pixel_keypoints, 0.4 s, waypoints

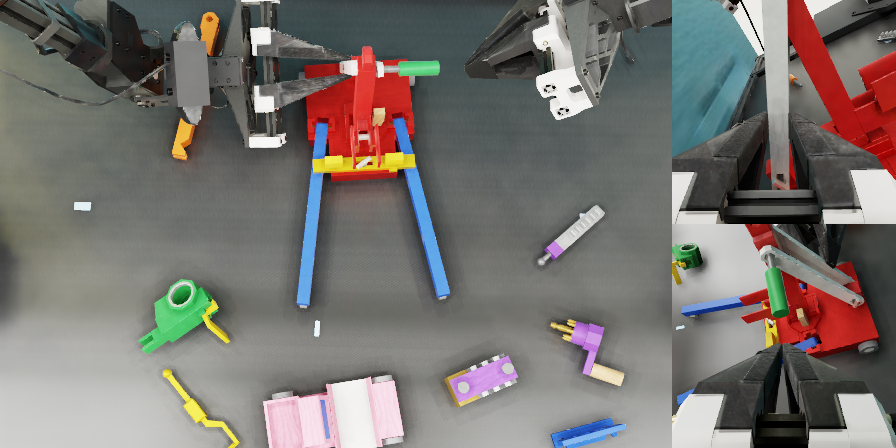R 127 -143 690, -83 24 50, 9 -83 55, 0. L 4 -156 764, 100 -1 -9, 3 98 21, 12. Camera 780, -1 -27 -96

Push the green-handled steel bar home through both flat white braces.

R773199509639279508637250501 L386273500504283498503252502
